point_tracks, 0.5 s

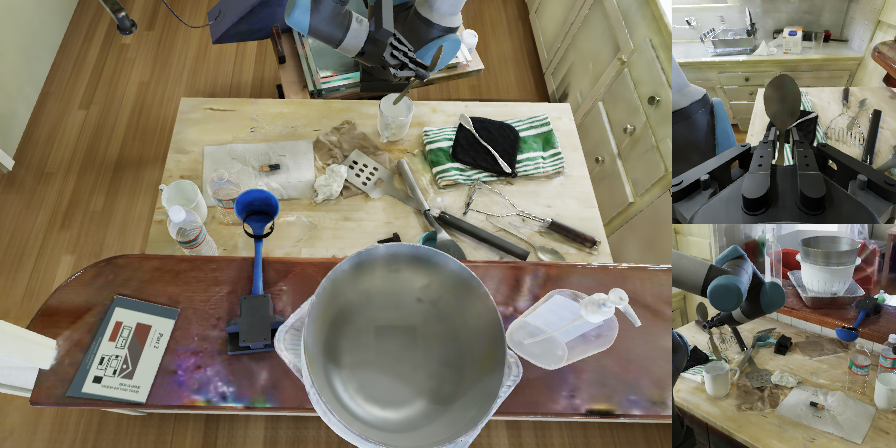R 178 -326 947, 86 24 46, -2 90 -43, 16. Camera 935, 0 -45 -89
0: (373.5, 46.1, 0.892)
1: (419.4, 63.7, 0.955)
2: (420.3, 76.6, 0.939)

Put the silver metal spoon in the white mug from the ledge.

0: (373.3, 42.5, 0.903)
1: (420.6, 61.7, 0.957)
2: (421.2, 68.6, 0.948)
